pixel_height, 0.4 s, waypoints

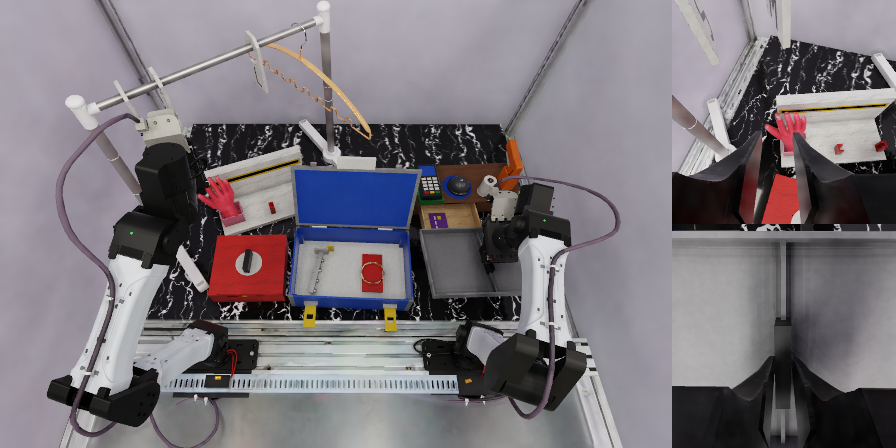R 367 793 370, -1 92 38, 100 -1 4, 13. L -301 566 467, -29 25 92, 96 3 29, 24. Camera 947, 0 86 50, 100 0 0

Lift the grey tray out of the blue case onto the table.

R484270091514501500487 L184164381500500500501
